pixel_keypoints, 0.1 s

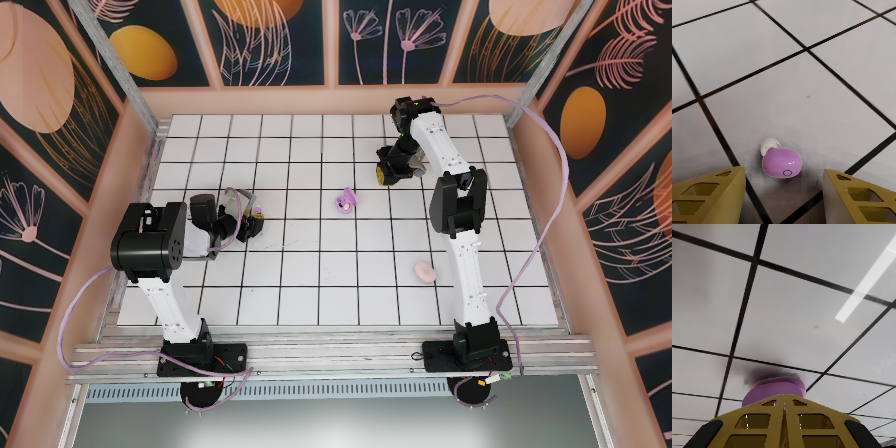R 127 -116 1063, -36 58 73, 36 81 -46, 0. L -231 -29 1090, 51 -34 79, 81 51 -30, 38. Camera 953, 0 -48 -88

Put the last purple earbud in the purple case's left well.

R567390500545433500548441500 L388502501428488500411471501
